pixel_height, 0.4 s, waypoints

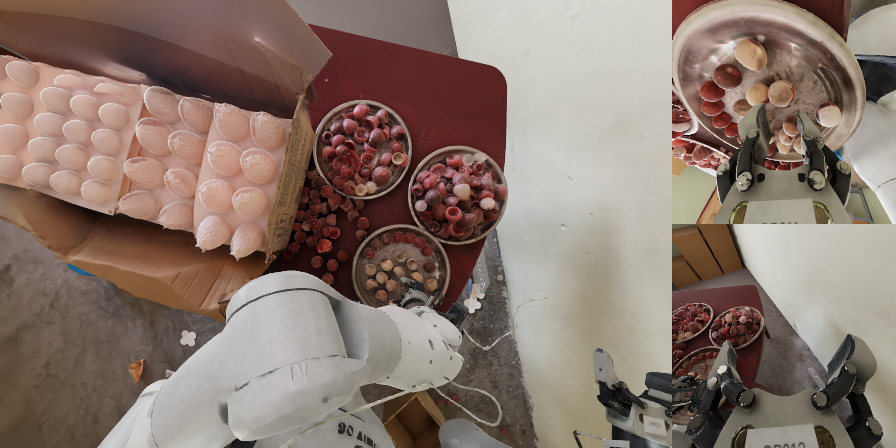R 501 407 -237, 28 29 91, 95 2 -30, 126. L 192 669 -202, 12 99 12, -36 16 -92, 37. Camera 704, 0 100 -4, 100 0 0

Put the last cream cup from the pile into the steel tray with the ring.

L407290039500500501499
